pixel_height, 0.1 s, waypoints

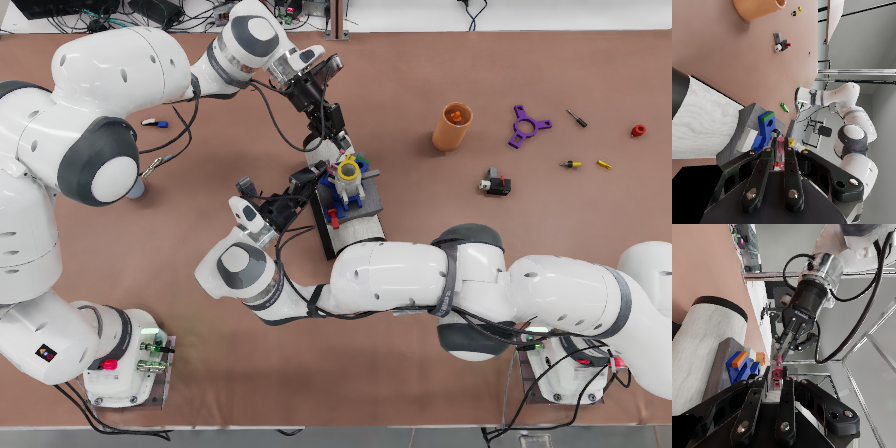R -35 793 429, 66 0 75, 0 -100 -1, 19. L 12 792 493, 61 48 -63, 44 -87 -24, 11. Camera 1038, 0 94 35, 100 0 0

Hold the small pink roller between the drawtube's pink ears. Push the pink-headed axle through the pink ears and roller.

R323168240499499500481 L342145245500500500489
